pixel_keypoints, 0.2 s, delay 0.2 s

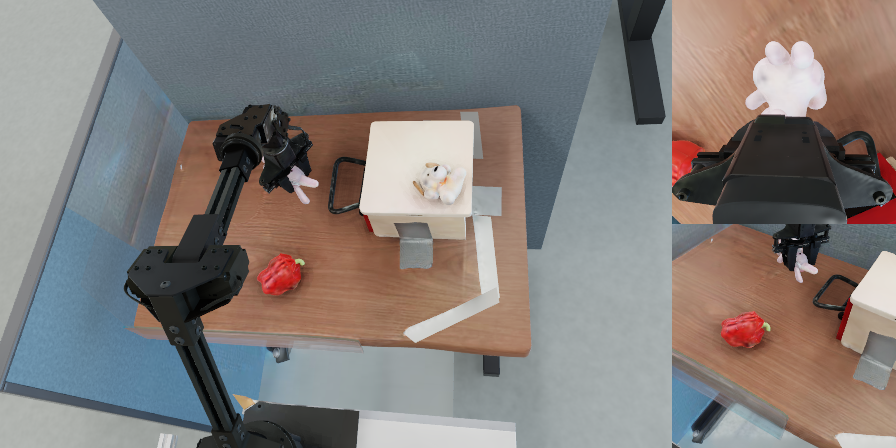R -63 -72 833, 21 43 88, 64 -74 21, 27. Camera 767, -22 -43 -88

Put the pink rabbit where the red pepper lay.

R405385546428456543436443536
